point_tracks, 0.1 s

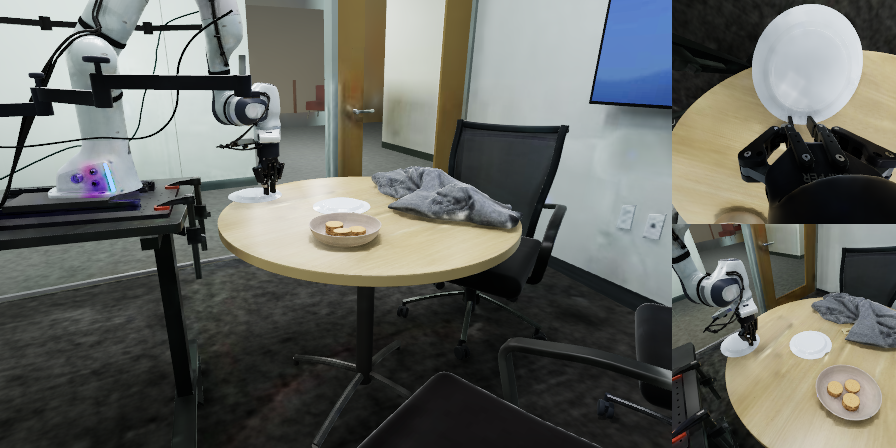R -227 -116 1451, -2 95 31, 54 -26 80, 30. Camera 415, 0 -94 -34
0: (268.3, 155.1, 1.413)
1: (264.5, 191.6, 1.430)
2: (274.3, 188.8, 1.471)

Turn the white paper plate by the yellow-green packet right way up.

0: (265.3, 144.2, 1.435)
1: (263.1, 180.4, 1.435)
2: (271.6, 179.1, 1.478)
